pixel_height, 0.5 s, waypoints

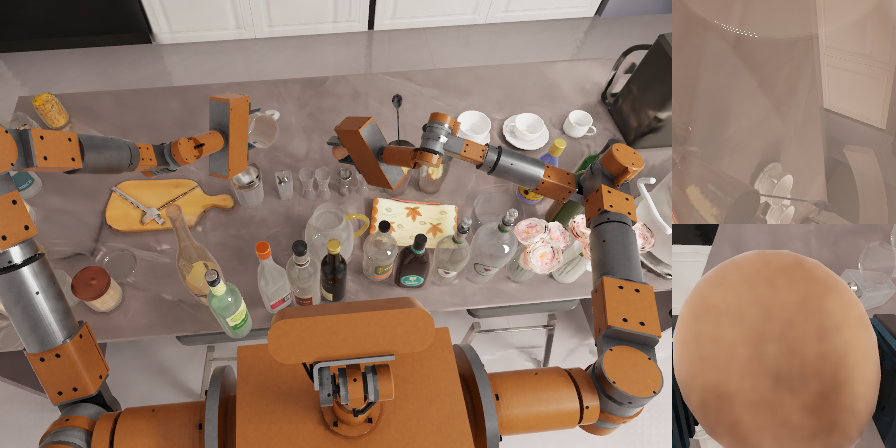R 8 874 710, -56 60 57, 50 80 -35, 43. L -188 828 738, 25 62 74, 10 -78 62, 68. Camera 1202, 0 86 51, 100 0 0

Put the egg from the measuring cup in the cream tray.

R377186189470501461497 L210164244442505466497
